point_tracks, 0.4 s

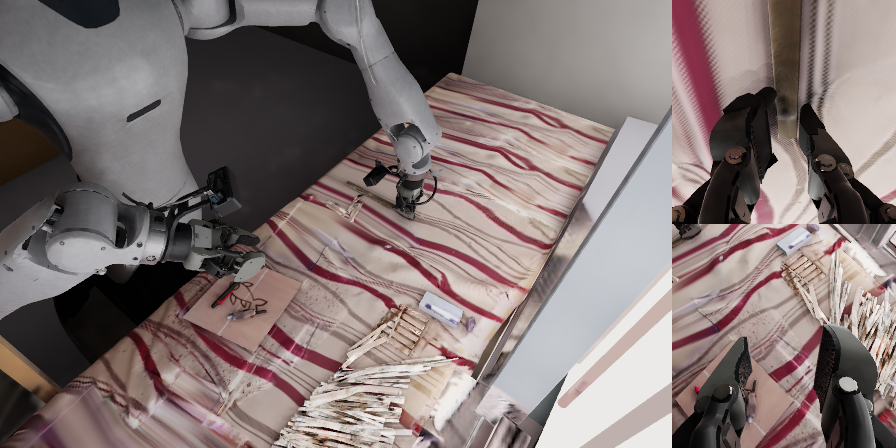R -127 47 696, 82 16 54, 27 73 -63, 46. L 196 -33 1179, 3 65 76, 61 -61 50, 15. Camera 859, 0 -68 -74
0: (180.7, 242.6, 0.630)
1: (253.6, 237.8, 0.716)
2: (260.0, 269.2, 0.675)
10: (412.3, 179.7, 1.088)
11: (411.3, 208.2, 1.188)
12: (404.5, 215.8, 1.170)

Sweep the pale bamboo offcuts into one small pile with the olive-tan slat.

0: (180.6, 242.6, 0.630)
1: (253.6, 237.8, 0.716)
2: (260.0, 269.3, 0.675)
10: (406.5, 185.8, 1.074)
11: (404.2, 216.0, 1.169)
12: (400.2, 220.4, 1.159)
